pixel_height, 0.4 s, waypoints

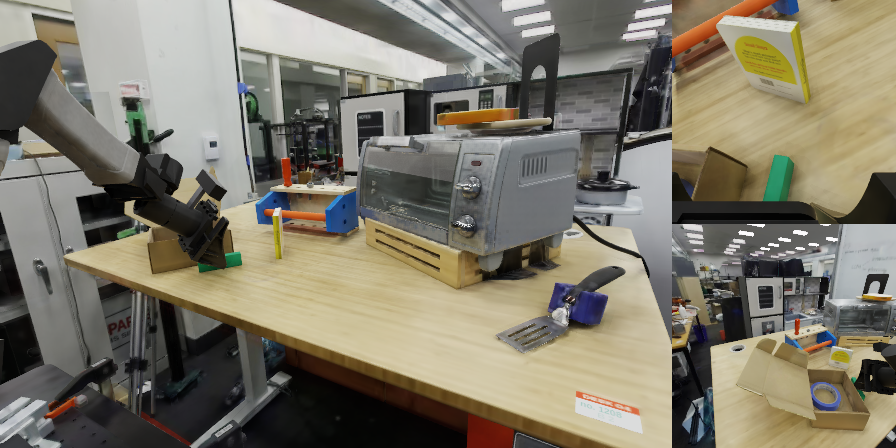R -270 263 726, 55 63 55, 53 24 -81, 50. Camera 289, -2 27 96, 100 6 0

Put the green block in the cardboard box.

R219257027500498499501
